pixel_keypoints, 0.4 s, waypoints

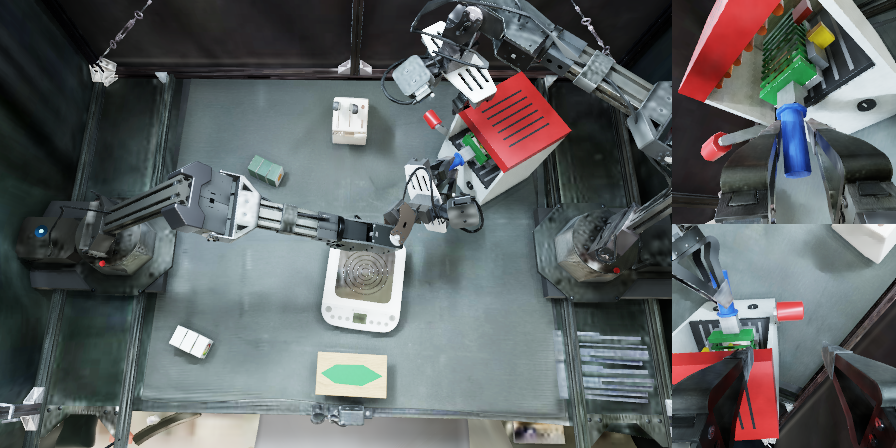R 193 -223 852, -3 32 95, -50 -83 26, 56. L 222 -112 934, 63 -62 47, 36 77 52, 19. Camera 990, 0 -30 -95

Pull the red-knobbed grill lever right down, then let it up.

R628245500622338499596285501 L582472506619440515611393497
